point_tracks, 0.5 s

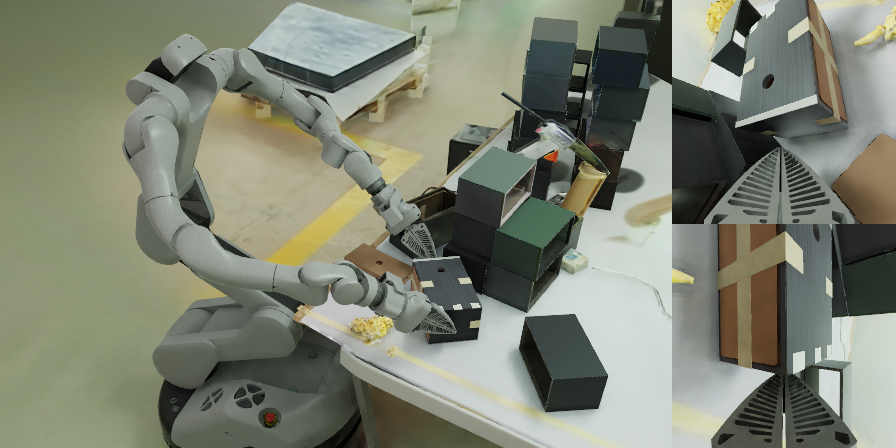R 281 254 1735, 79 38 49, 59 -71 -39, 0. L 268 94 1964, 63 78 7, -76 59 28, 0. Camera 1264, 0 -83 -56
0: (415.1, 312.4, 1.676)
1: (448.4, 330.7, 1.739)
2: (453.7, 325.4, 1.731)
10: (406.2, 224.3, 1.955)
11: (430.1, 260.1, 1.966)
12: (435.9, 256.0, 1.961)

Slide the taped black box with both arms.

0: (421.1, 310.8, 1.699)
1: (454.0, 328.6, 1.762)
2: (459.2, 323.4, 1.754)
10: (414.9, 234.9, 1.941)
11: (439.1, 270.9, 1.951)
12: (444.9, 266.7, 1.946)
